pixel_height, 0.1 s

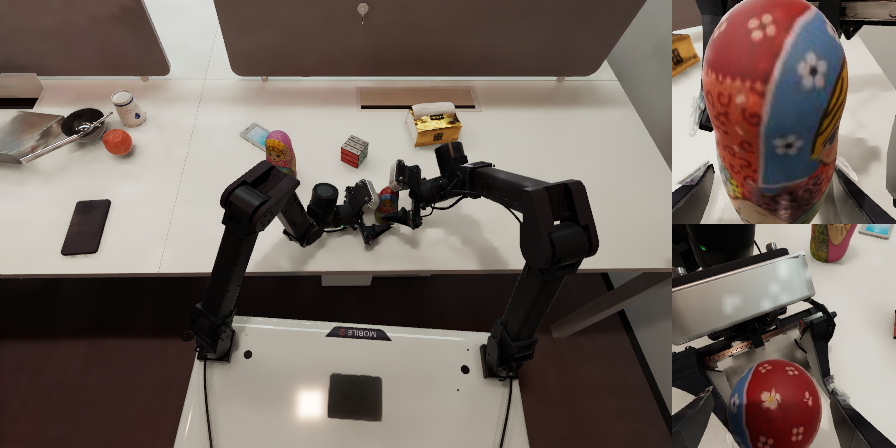R 138 787 529, -80 59 10, 15 4 99, 79. L 136 838 537, 94 22 27, 27 0 -96, 87. Camera 866, 1 86 51, 100 -1 0

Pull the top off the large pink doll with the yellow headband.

R388200086503498503501 L384213026499500501501
